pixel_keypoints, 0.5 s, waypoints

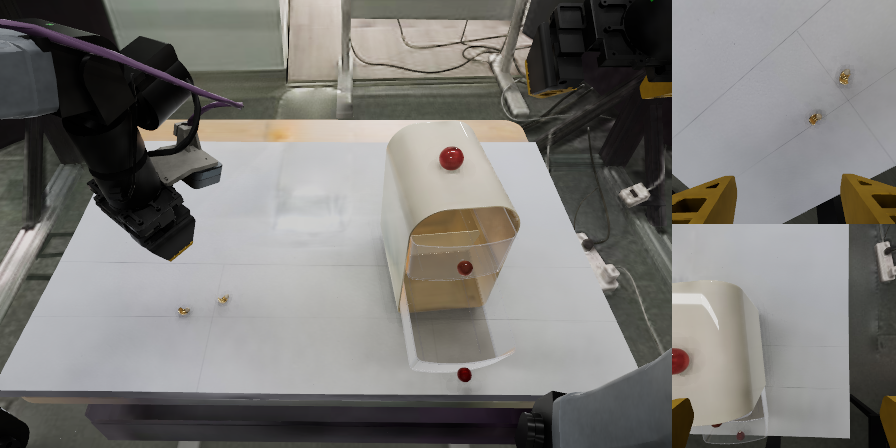R 247 -132 447, -2 23 97, 100 -1 2, 93. L -217 13 575, -1 59 81, 77 52 -37, 50. Camera 566, 0 -68 -74

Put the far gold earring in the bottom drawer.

L360476608386592576370554575
